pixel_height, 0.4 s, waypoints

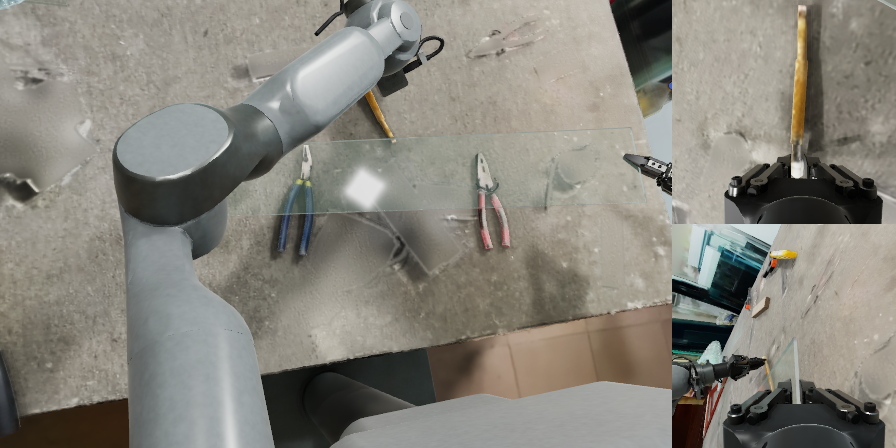R 614 724 288, -76 38 54, 46 89 3, 10. L 176 847 478, 10 93 34, -84 26 -47, 16. Camera 867, 16 96 21, 99 -16 0

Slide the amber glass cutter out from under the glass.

R630158143501500501494 L351062018503494501511
